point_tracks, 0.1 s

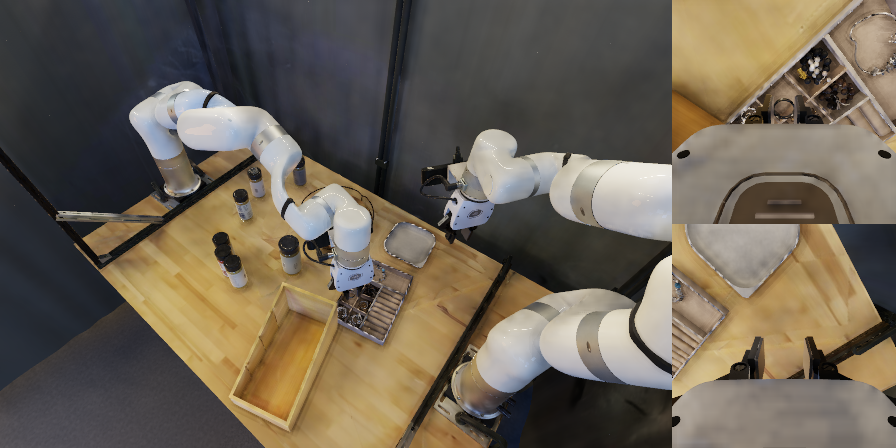R 310 29 918, 0 64 77, 97 -20 16, 37. L 40 178 950, 2 65 76, 95 -25 19, 21. Camera 895, 0 -64 -77
0: (471.4, 203.0, 0.826)
1: (447.8, 237.5, 0.914)
2: (468.1, 233.0, 0.923)
10: (352.0, 266.4, 0.859)
11: (358.4, 289.5, 0.954)
12: (343.9, 294.0, 0.947)

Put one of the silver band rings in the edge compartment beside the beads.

0: (471.5, 203.0, 0.826)
1: (447.7, 237.5, 0.914)
2: (468.1, 233.0, 0.923)
10: (351.2, 268.5, 0.867)
11: (360.0, 290.4, 0.964)
12: (340.0, 296.3, 0.954)
